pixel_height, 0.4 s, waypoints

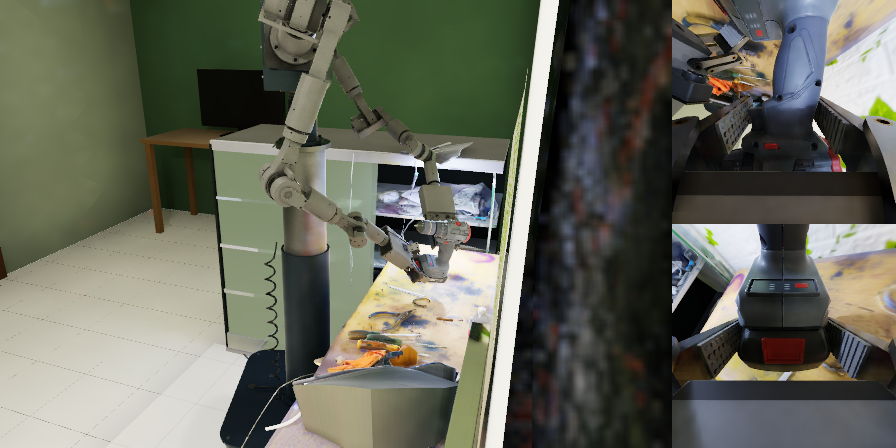R 266 665 1418, 67 64 39, 11 43 -90, 75. L 316 569 1373, 6 64 -77, 98 11 17, 63. Base. Camera 757, 0 34 94, 100 0 0

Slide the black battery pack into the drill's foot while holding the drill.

R424269094501500499505 L445246187500501499459 B500500500
